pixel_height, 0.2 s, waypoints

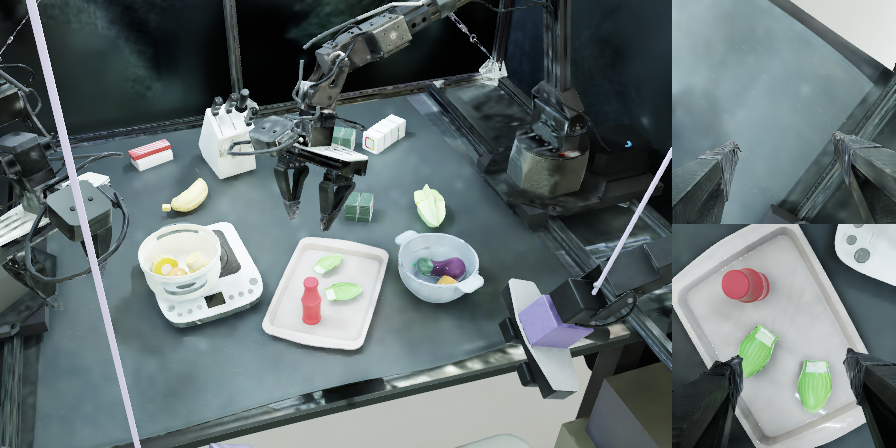R -39 608 774, -17 91 -38, -74 14 66, 53. L -295 546 567, 19 97 -16, -59 -1 -81, 48. Camera 744, 0 62 78, 100 0 0

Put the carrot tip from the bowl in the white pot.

R396221118514504499499 L076288198500501500499
